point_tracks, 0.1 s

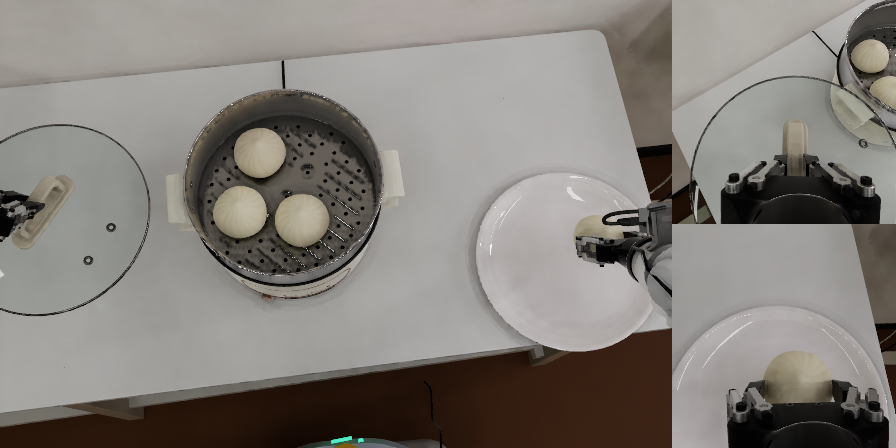R 427 21 1191, -4 -16 99, 100 -9 3, 72. L -407 -28 990, 23 -10 97, 87 47 -15, 18. Camera 1241, 0 -31 -95
0: (632.1, 252.1, 1.073)
1: (571.4, 239.9, 1.190)
2: (627.3, 234.5, 1.193)
10: (-29.2, 211.1, 0.874)
11: (45.4, 210.1, 0.987)
12: (22.4, 196.7, 0.993)

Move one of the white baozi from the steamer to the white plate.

0: (641.9, 258.1, 1.082)
1: (581.6, 245.7, 1.200)
2: (636.1, 240.6, 1.202)
10: (-29.2, 211.3, 0.874)
11: (39.8, 206.9, 0.988)
12: (27.8, 200.0, 0.991)
